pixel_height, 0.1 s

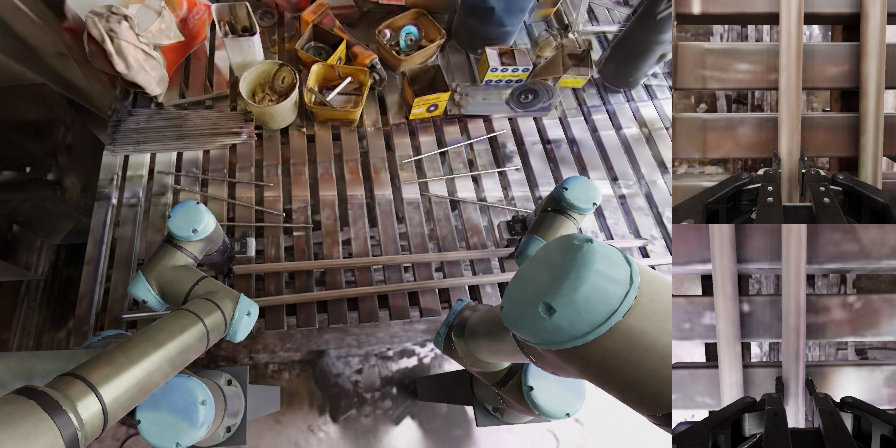R 446 954 328, 1 100 0, -7 0 100, 21. L -262 949 279, 0 100 0, 6 0 -100, 18. Camera 976, 0 92 39, 100 0 0

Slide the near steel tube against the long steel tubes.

R506252022500499500479 L225272026500500500482
